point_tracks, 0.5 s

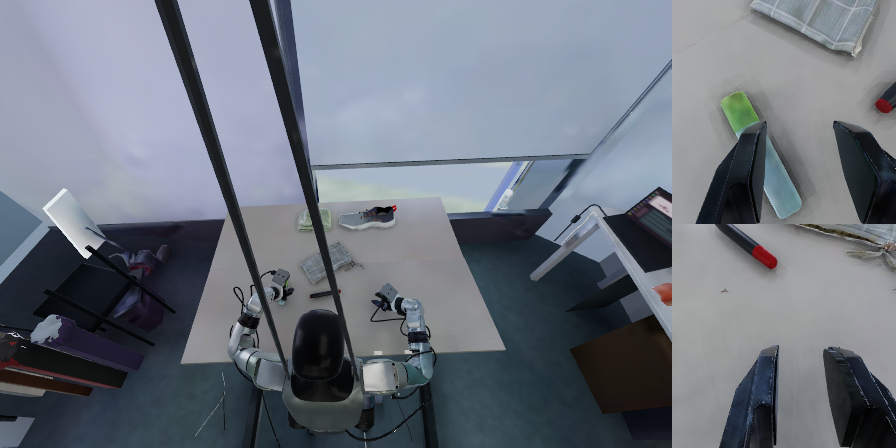R 154 293 1031, -71 2 71, 52 -66 54, 26. L -196 261 1070, 34 3 94, 87 36 -33, 37. Camera 1052, -2 -64 -77
0: (402.1, 304.6, 0.946)
1: (372.5, 303.3, 1.019)
2: (377.7, 293.8, 1.043)
10: (271.3, 294.2, 0.957)
11: (293.8, 290.9, 1.060)
12: (282.5, 284.7, 1.079)

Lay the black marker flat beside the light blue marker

10: (282.6, 290.7, 0.971)
11: (307.4, 294.5, 1.054)
12: (299.6, 284.3, 1.085)
